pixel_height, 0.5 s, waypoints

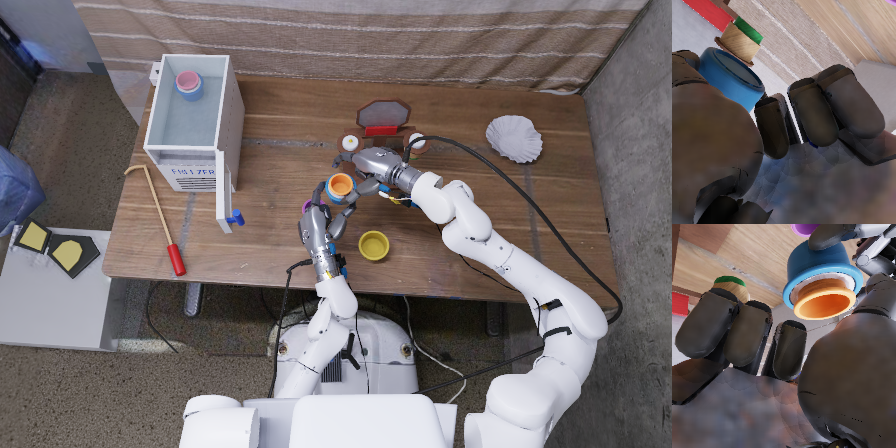R 32 958 492, -49 87 -7, 16 0 -99, 83, tips -61 -118 234, -63 -215 234, -22 -142 136, 2 -144 130, 17 -149 127. L 24 1010 490, 56 27 78, -81 1 58, 59, tips -78 136 216, -80 209 217, -40 149 120, -16 154 117, 1 158 112. Camera 1221, 1 93 38, 100 -1 0

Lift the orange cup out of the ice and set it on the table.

R345185261500500501454t506485500i507515501m500500500l500500500 L341194211501501500484t500500500
